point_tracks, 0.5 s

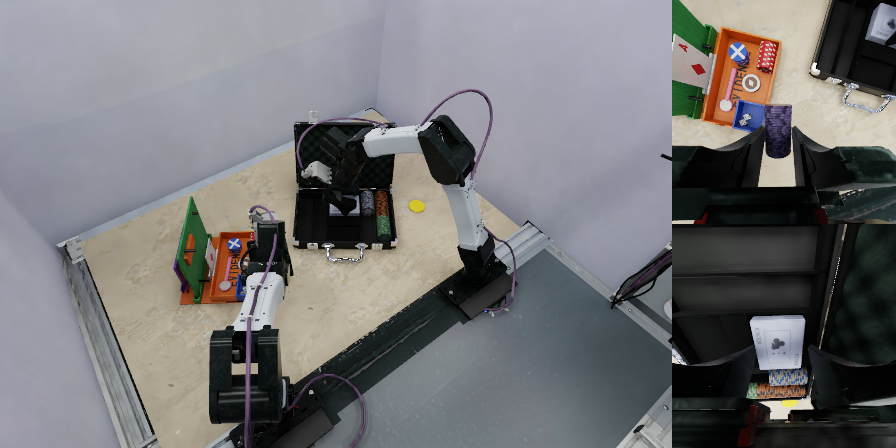R 26 -69 1252, -33 55 76, 2 -81 59, 82. L -160 108 1022, -20 -11 97, 96 -20 18, 39. Camera 980, 1 -62 -78
0: (359.2, 176.2, 1.160)
1: (344.3, 214.7, 1.222)
2: (344.5, 188.8, 1.282)
10: (274.6, 279.1, 0.905)
11: (283.7, 264.7, 1.027)
12: (260.1, 270.0, 1.017)

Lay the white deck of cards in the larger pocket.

0: (383.4, 170.9, 1.098)
1: (358.8, 206.7, 1.166)
2: (365.4, 179.5, 1.222)
10: (292.2, 247.5, 0.945)
11: (299.7, 236.2, 1.065)
12: (282.2, 238.8, 1.060)
